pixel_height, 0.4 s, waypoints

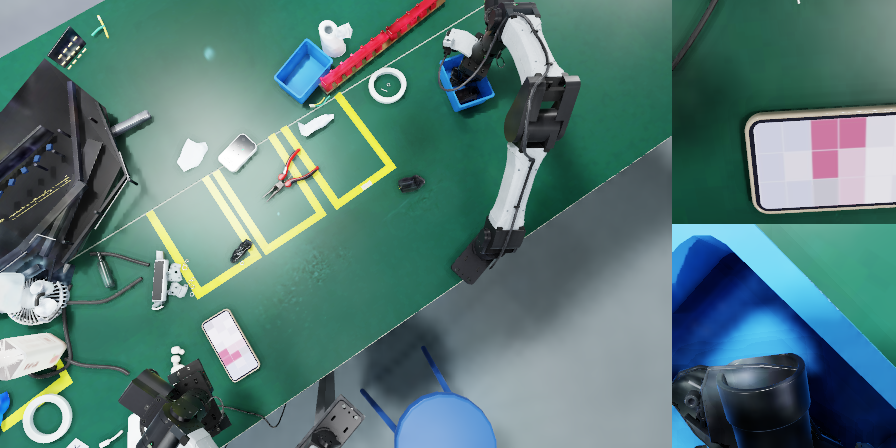R 364 985 566, -12 99 7, 42 -1 91, 43. L -261 872 -233, -8 100 -5, -49 0 87, 97. Camera 1025, 1 99 15, 100 -1 0

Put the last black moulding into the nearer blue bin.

R472060095512500501499 L206394153500500500499
